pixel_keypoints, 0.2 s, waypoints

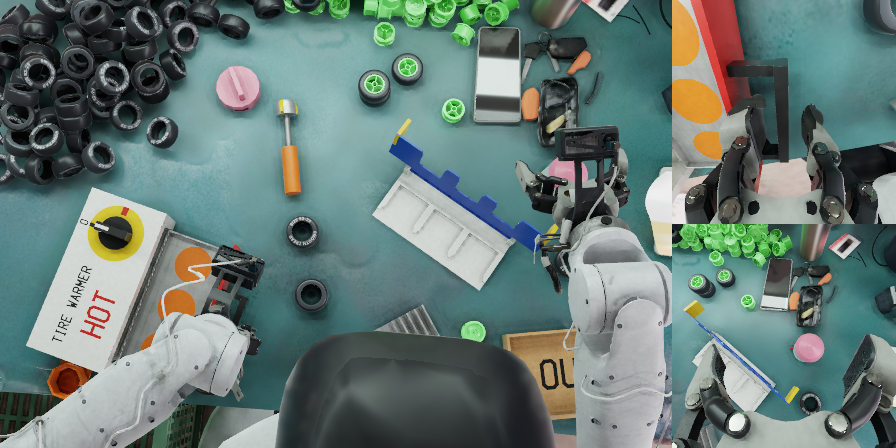R 302 -86 1101, -6 -69 72, 100 -7 1, 120. L -152 158 1247, 5 1 100, 94 34 -5, 32. Camera 1299, 0 -17 -99

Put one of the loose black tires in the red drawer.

L385674499418668499383648500
